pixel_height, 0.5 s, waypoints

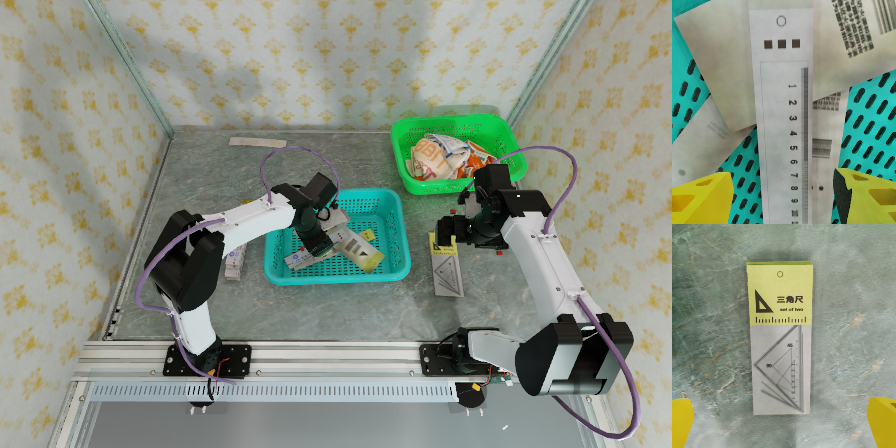R 307 704 359, 1 97 24, 100 0 -6, 92. L -45 798 406, 19 97 14, 51 2 -86, 50. Camera 855, 0 87 50, 100 0 0

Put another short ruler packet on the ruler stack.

R464240151500500500499 L318245026497501503499
